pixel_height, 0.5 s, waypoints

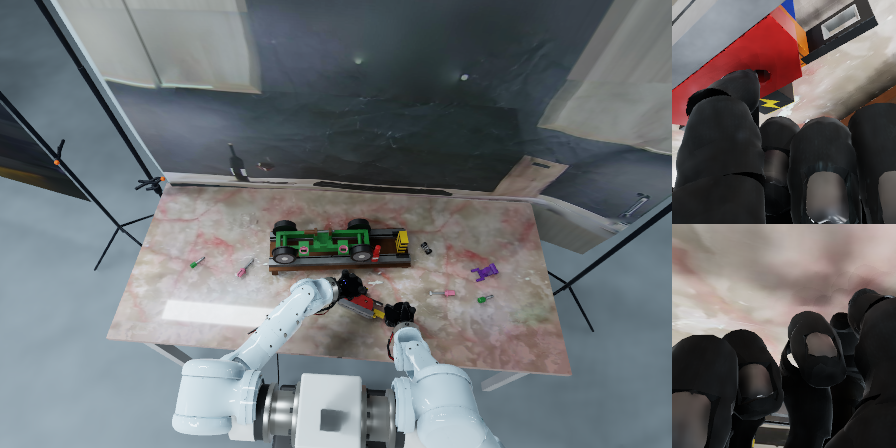R 168 1251 425, -48 86 17, -42 -6 -91, 0, tips -12 -138 198, 4 -143 176, -6 -127 125, 12 -123 117, 18 -112 91. L 77 1224 480, 43 86 -26, 55 -2 84, 0, tips 13 143 198, 14 135 183, 4 121 123, 13 120 110, 29 119 94. Camera 1274, 0 84 54, 100 0 0

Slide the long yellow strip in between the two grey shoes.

R381314023499501500500t500500500m500500500 L357300042499500502500t500500500i500500500l500500500
